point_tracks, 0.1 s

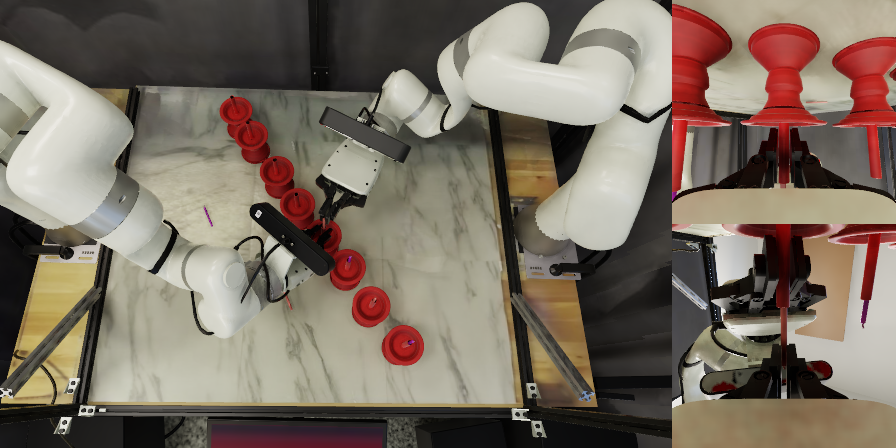R -18 -17 834, -48 82 -32, 88 46 -14, 4. L -27 18 900, 56 -46 69, -75 -62 20, 11. Camera 947, 3 -35 -94
0: (355.6, 166.8, 0.873)
1: (321.4, 212.5, 0.836)
2: (332.3, 218.2, 0.833)
10: (285.7, 262.6, 0.817)
11: (317.6, 228.0, 0.903)
12: (328.6, 237.3, 0.897)

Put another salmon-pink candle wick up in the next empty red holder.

0: (355.5, 167.3, 0.875)
1: (322.0, 213.3, 0.838)
2: (331.5, 218.2, 0.835)
10: (285.8, 262.6, 0.817)
11: (318.1, 228.4, 0.903)
12: (328.2, 236.8, 0.897)
